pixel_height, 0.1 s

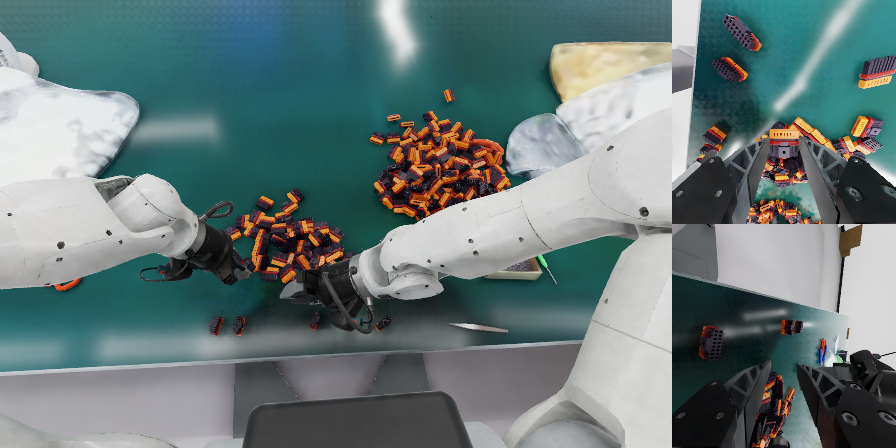R -85 627 190, -81 59 -5, -59 -81 -3, 31. L -186 637 253, 33 94 7, -57 14 81, 32. Camera 713, 0 88 48, 100 0 0

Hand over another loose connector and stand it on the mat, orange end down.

R292294086500500500499 L248271074502507499490
